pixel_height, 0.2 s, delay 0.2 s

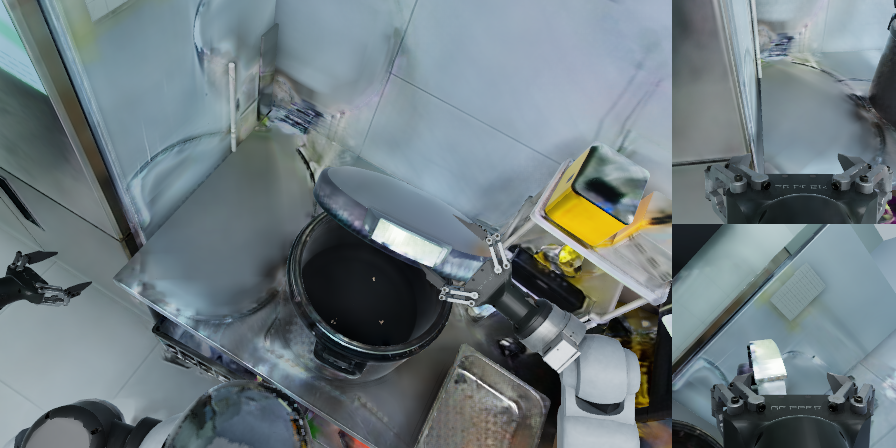R 273 576 335, -75 1 67, 46 -71 53, 89. L -374 933 391, 48 59 65, 81 -2 -59, 102. Camera 1196, 16 85 51, 98 -19 0

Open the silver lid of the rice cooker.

R472167691479514524498
